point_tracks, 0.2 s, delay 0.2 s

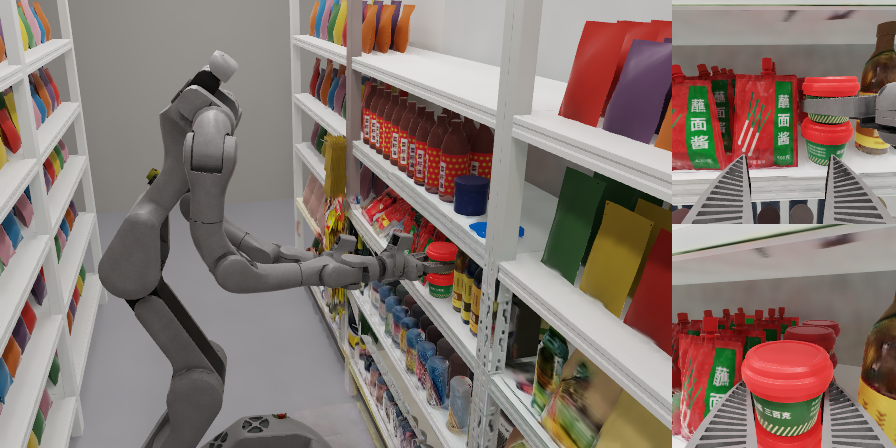R 311 110 1902, 81 -4 59, 58 29 -77, 83. L 187 139 1969, 97 9 23, 18 34 -92, 93. Base. Camera 864, 0 -94 -34
0: (411.3, 264.3, 1.831)
1: (429.4, 255.5, 1.941)
2: (453.7, 267.0, 1.862)
10: (359.3, 266.7, 1.942)
11: (402.2, 277.2, 1.917)
12: (392.2, 262.2, 2.021)
base: (0.000, 0.000, 0.000)

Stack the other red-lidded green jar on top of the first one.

0: (411.1, 263.8, 1.832)
1: (427.7, 254.1, 1.947)
2: (455.1, 266.7, 1.858)
10: (359.3, 266.7, 1.942)
11: (402.3, 277.2, 1.916)
12: (392.2, 262.1, 2.021)
